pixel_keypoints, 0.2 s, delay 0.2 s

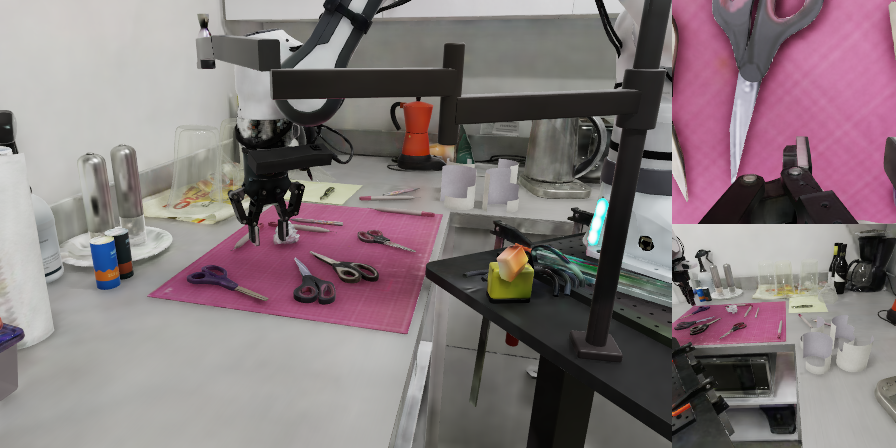R -119 23 921, 0 94 34, -87 16 -46, 46. Camera 413, 0 -95 -33

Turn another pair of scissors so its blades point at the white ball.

R384424483405517494372534471
